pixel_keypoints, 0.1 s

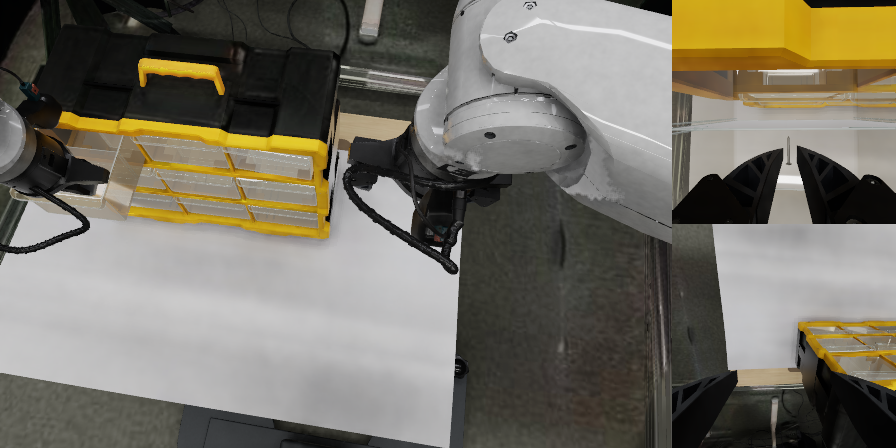R 77 -43 540, -12 20 97, -99 -14 -9, 79. L -338 -48 676, 3 17 98, 99 12 -5, 22. Camera 844, 0 -38 -93

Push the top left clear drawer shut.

R607382500617450500524429500 L187401474262445479228439479
